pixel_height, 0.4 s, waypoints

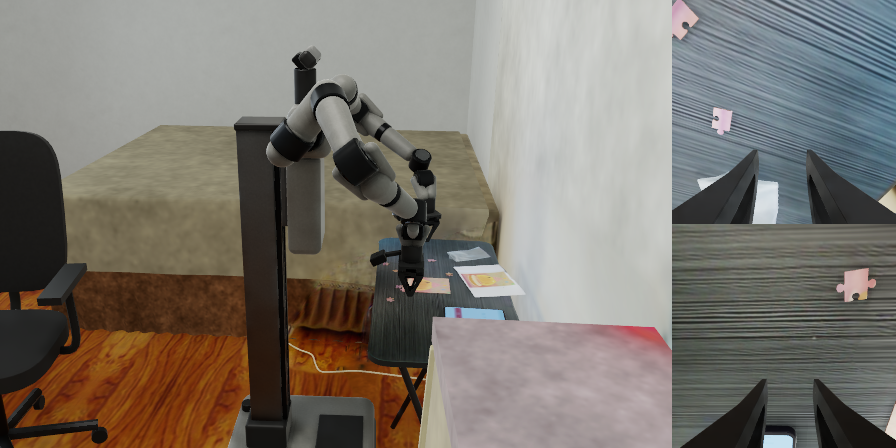R 200 766 1576, 0 100 0, 11 0 99, 28. L 290 759 1955, 1 100 0, -29 0 96, 30. Base. Camera 822, 0 34 94, 100 0 0

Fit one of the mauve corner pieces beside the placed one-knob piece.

R412295067501499500499 L431247046500514500499 B500500500
